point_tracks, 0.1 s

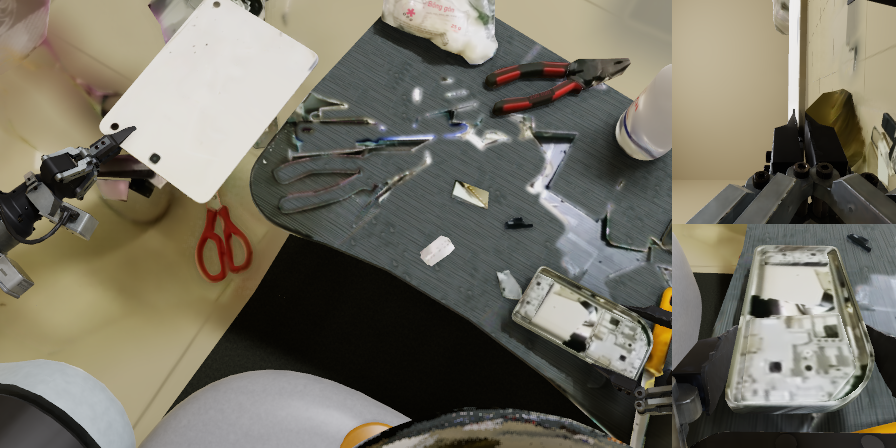R 323 132 897, -72 -29 63, 54 -81 23, 78. L -271 -121 1000, 78 -60 16, 0 26 96, 3. Camera 940, 0 -28 -96
0: (716.1, 379.7, 0.821)
1: (591.7, 372.3, 0.885)
2: (629.4, 301.7, 0.908)
10: (53.0, 186.6, 0.981)
11: (132.2, 135.4, 1.012)
12: (127.5, 128.6, 0.989)

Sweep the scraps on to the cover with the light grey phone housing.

0: (734.4, 393.2, 0.826)
1: (617.3, 369.7, 0.895)
2: (639.1, 328.7, 0.909)
10: (58.8, 193.2, 0.999)
11: (136.0, 142.3, 1.029)
12: (132.2, 136.6, 1.009)
